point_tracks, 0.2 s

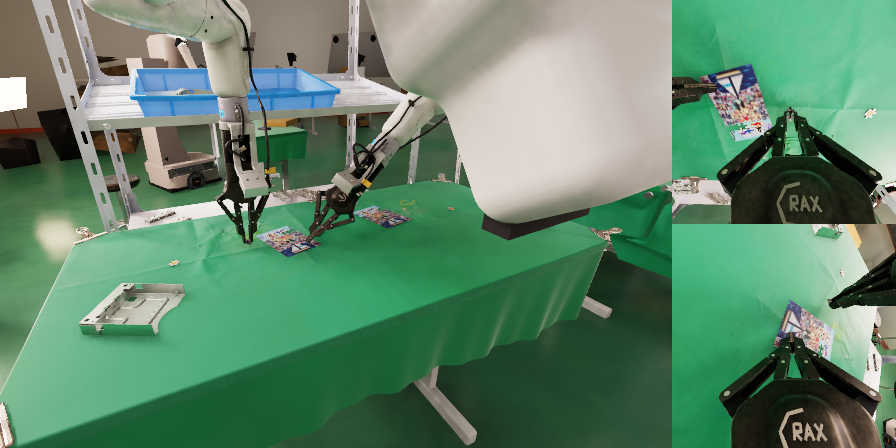R -62 34 828, -63 77 0, -76 -62 18, 0. L -207 30 802, -1 92 40, -87 19 -45, 13. Camera 381, 0 -92 -40
0: (341.7, 199.6, 0.828)
1: (313.3, 240.8, 0.826)
2: (307.1, 235.6, 0.829)
10: (242.2, 187.6, 0.755)
11: (240.3, 238.4, 0.795)
12: (254.1, 235.5, 0.810)

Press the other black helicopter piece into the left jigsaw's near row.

0: (341.8, 200.4, 0.829)
1: (313.4, 241.5, 0.827)
2: (307.2, 236.3, 0.830)
10: (247.3, 184.9, 0.763)
11: (246.7, 235.4, 0.803)
12: (258.2, 232.2, 0.820)
